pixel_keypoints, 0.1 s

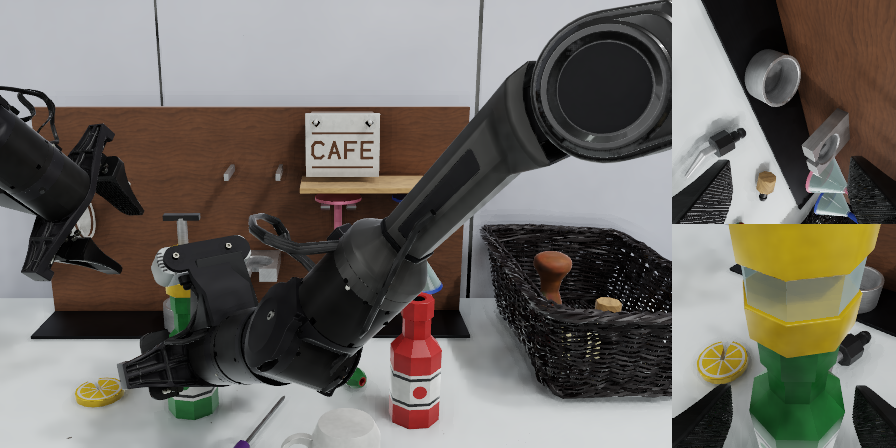R -137 121 643, -52 20 83, 82 -15 55, 67. L -224 12 707, 40 50 77, 21 -87 46, 61. Camera 355, 0 -96 -28

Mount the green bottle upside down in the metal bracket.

R406683500311709502394676498 L198420500298465501269573498
